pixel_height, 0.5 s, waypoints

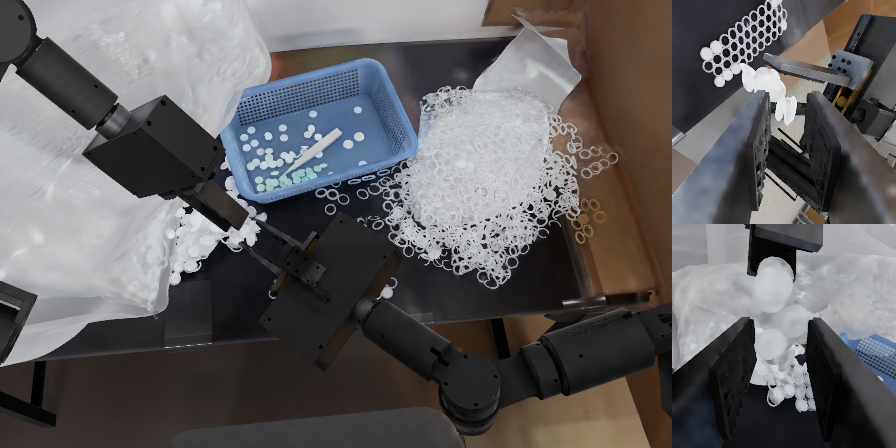R -93 709 319, -76 20 62, 58 -19 79, 25. L -124 667 331, 64 71 -31, 66 -71 -25, 16. Camera 868, 0 90 43, 100 0 0

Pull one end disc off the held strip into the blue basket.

R259240160500500500475 L233220197500500500494
